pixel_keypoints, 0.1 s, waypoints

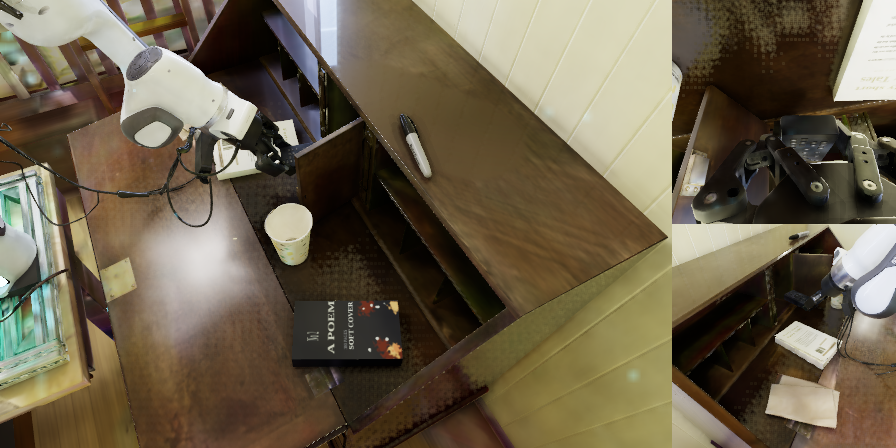R -99 -137 936, 61 34 72, -17 -83 53, 59. Camera 778, 0 -55 -84

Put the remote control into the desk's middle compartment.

R428372541470420544469401521
